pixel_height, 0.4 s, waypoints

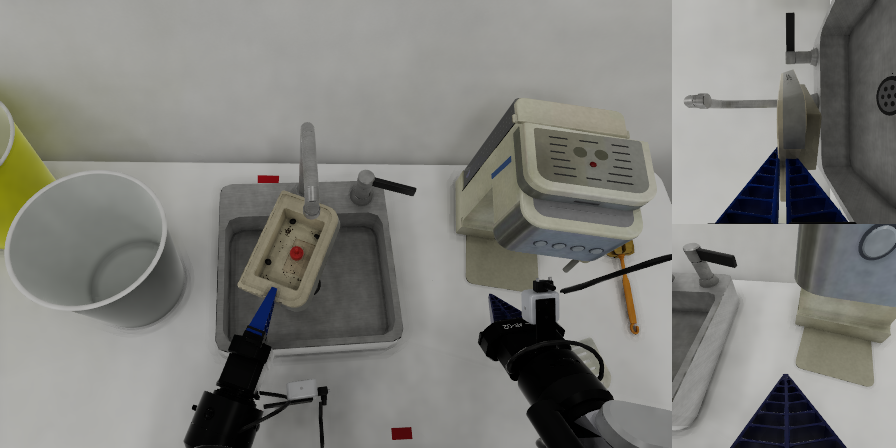R 321 700 196, -13 54 83, 99 -1 16, 0. L -37 677 188, 34 0 94, 0 100 0, 8. Camera 827, 8 91 42, 100 -9 0

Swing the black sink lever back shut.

R431217177488510500500 L274295150500500500492
